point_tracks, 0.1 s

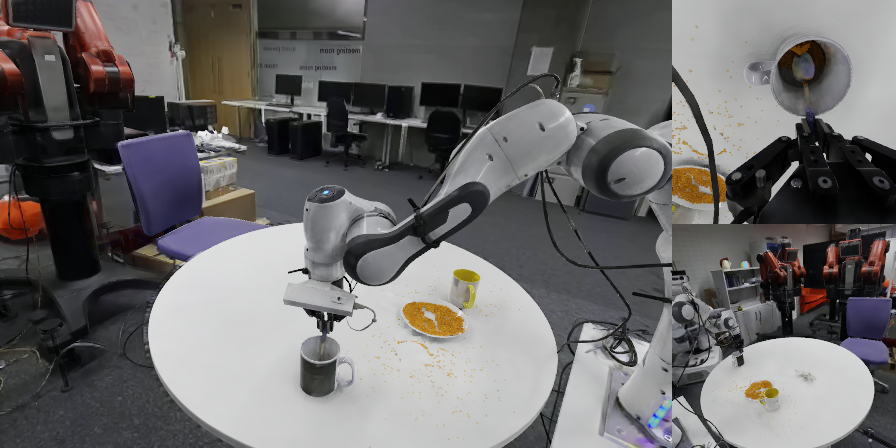R -24 233 875, -1 85 53, -97 -13 18, 13. Camera 677, 5 -92 -38
0: (325.7, 286.1, 0.812)
1: (332.6, 327.7, 0.872)
2: (318.8, 325.1, 0.878)

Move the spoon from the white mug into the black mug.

0: (325.0, 286.4, 0.811)
1: (329.3, 327.2, 0.873)
2: (320.8, 325.6, 0.877)
